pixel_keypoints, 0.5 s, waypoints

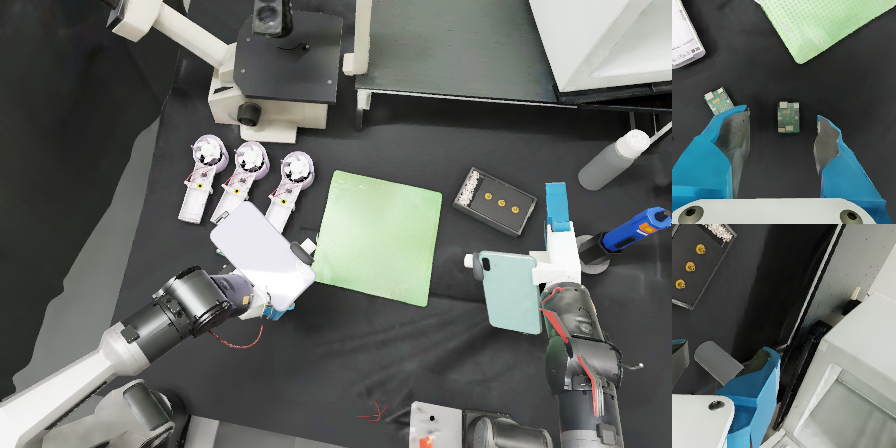R 344 -29 758, 17 -65 74, -32 -75 -59, 67. L -102 118 852, 23 10 97, 70 67 -23, 47. Camera 881, 0 -33 -94

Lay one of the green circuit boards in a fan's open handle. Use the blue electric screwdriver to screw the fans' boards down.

R782573470788538458753484516 L416603500455617501432581499
